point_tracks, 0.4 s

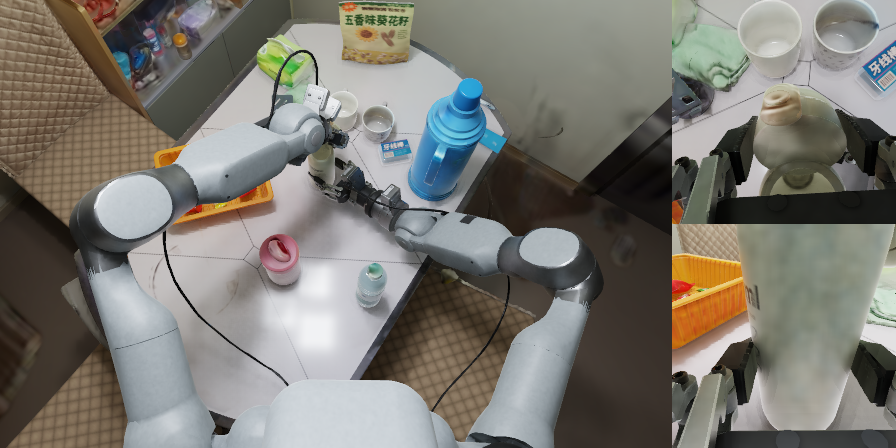R -41 -142 1223, -73 -52 45, 67 -69 28, 61. L -13 -210 1173, 19 -12 97, 92 37 -13, 59. Camera 1147, 1 -37 -93
0: (355.6, 190.3, 1.170)
1: (308.2, 177.3, 1.212)
2: (330.3, 155.8, 1.235)
10: (319.5, 132.4, 1.056)
11: (346.0, 141.1, 1.168)
12: (315.4, 129.5, 1.178)

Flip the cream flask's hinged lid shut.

0: (355.4, 190.1, 1.169)
1: (309.2, 175.9, 1.212)
2: (328.8, 156.7, 1.232)
10: (316.5, 136.9, 1.046)
11: (344.9, 139.2, 1.154)
12: (314.9, 127.9, 1.164)
